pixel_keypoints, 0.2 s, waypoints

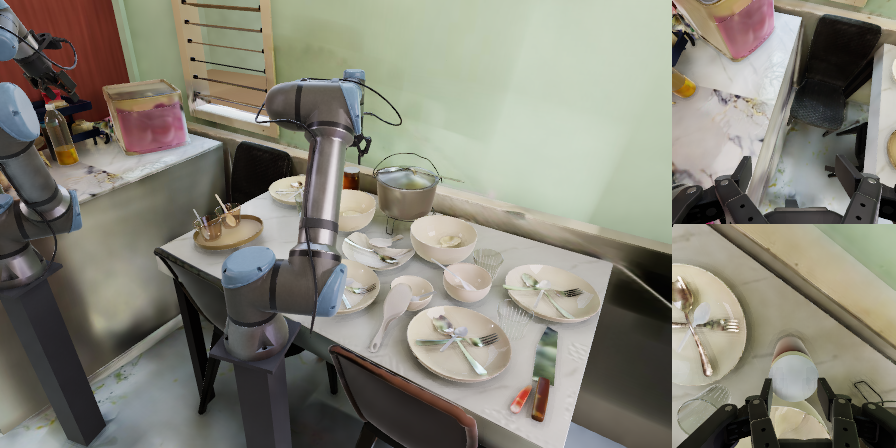R 57 -227 1616, 0 87 49, 100 -1 3, 51. L -853 -393 1390, 16 55 82, 95 13 -28, 88. Camera 769, 0 -87 -50

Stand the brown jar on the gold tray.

R516365502501413502530413503 L205267500246316499218313501
